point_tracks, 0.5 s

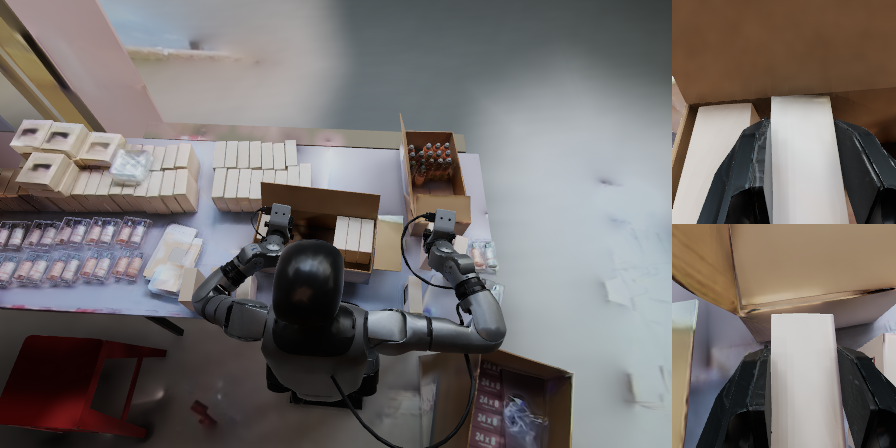R 266 23 1026, 13 -32 94, 98 16 -8, 33. L -150 -22 1094, 5 -56 83, 98 17 5, 33. Camera 1058, 1 -46 -89
0: (440.4, 249.6, 0.914)
1: (424.7, 230.9, 1.029)
2: (444.6, 234.2, 1.024)
10: (276.2, 241.2, 0.994)
11: (293.0, 218.1, 1.095)
12: (274.6, 214.9, 1.092)

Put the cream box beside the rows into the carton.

0: (443.2, 237.3, 0.848)
1: (419.4, 221.6, 0.959)
2: (427.0, 220.5, 0.962)
10: (265.4, 246.7, 0.950)
11: (287.4, 222.7, 1.051)
12: (262.9, 218.7, 1.049)
